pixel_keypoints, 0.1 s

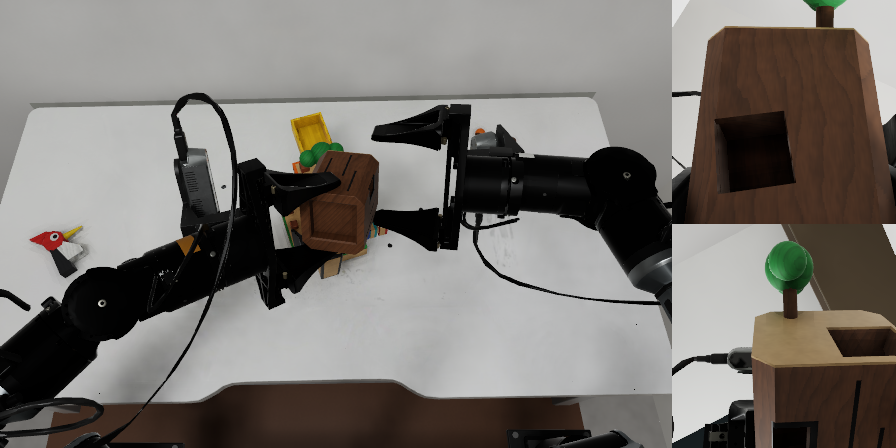R 52 -48 530, -97 -8 22, 7 78 62, 99. L -10 -9 514, 85 -34 40, -4 -80 -59, 72. Camera 850, -1 -44 -90

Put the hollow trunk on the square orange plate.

R668443500548353497550500502 L374546483484442502489503458
